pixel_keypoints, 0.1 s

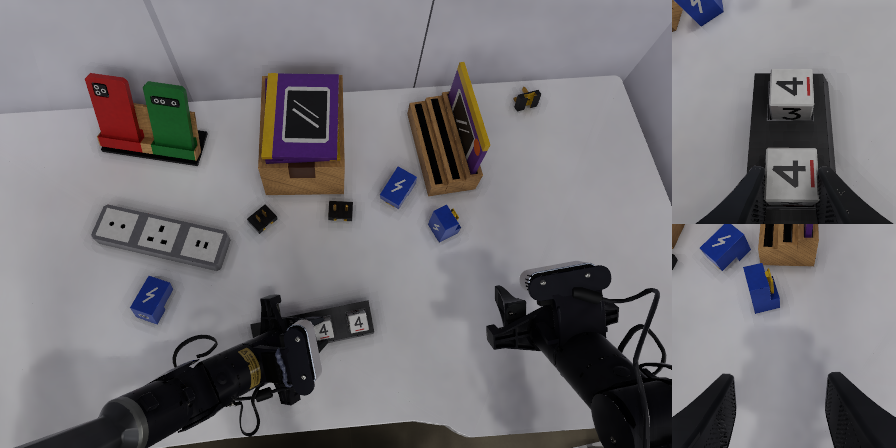R 229 84 648, -14 -37 92, 98 -17 8, 47. L -28 154 753, 63 -17 76, 18 98 7, 25. Camera 799, 0 -37 -93

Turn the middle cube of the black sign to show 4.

R740687500657610500713593500 L418705509482676508477642509
